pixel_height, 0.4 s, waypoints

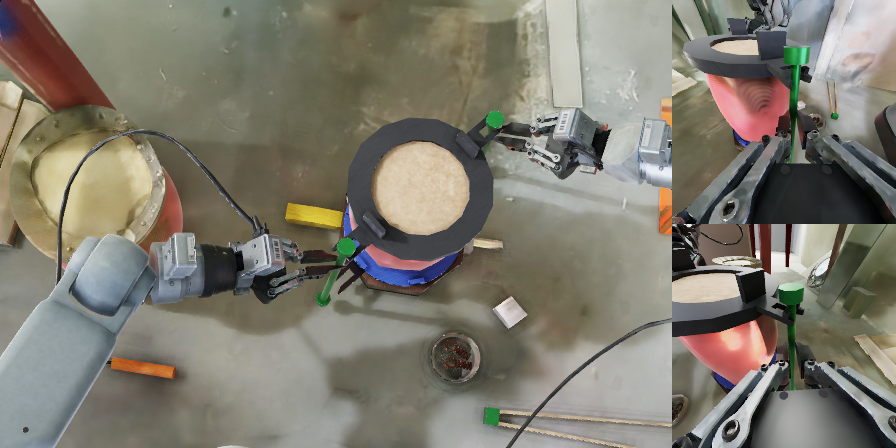R 220 1010 369, -83 46 31, 28 -13 95, 10. L 3 1014 187, 92 37 12, 16 -8 -98, 10. Camera 1247, 0 97 23, 100 0 0

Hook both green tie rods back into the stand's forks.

R485142229500499501490 L346257228501500500490
